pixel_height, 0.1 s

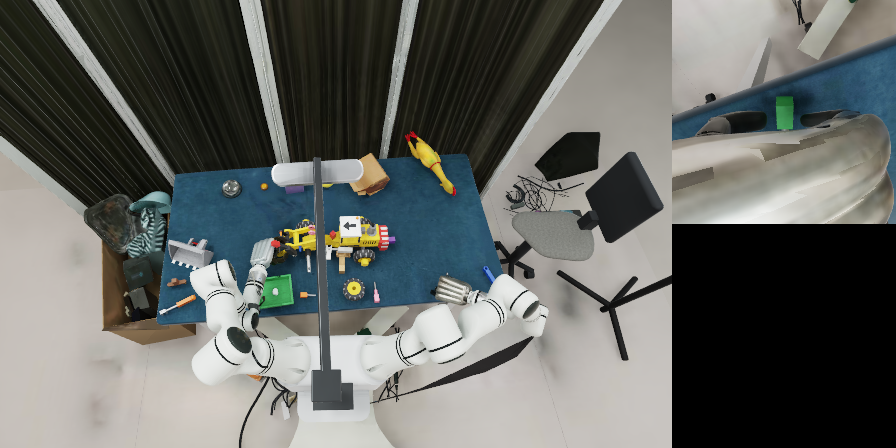R 374 1331 411, 5 98 18, -96 0 28, 31, tips -6 89 124, -20 117 149, -18 82 83, -33 77 73, -53 77 67. L -179 1305 555, 72 63 31, -26 -16 95, 8, tips -6 98 128, 14 107 155, 19 77 104, 39 77 99, 54 76 80. Camera 1356, 0 89 45, 100 0 0

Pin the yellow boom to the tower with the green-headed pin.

R445293017500500500506t500500500i500500500 L287251051500500500492t500500500i500500500r500500500
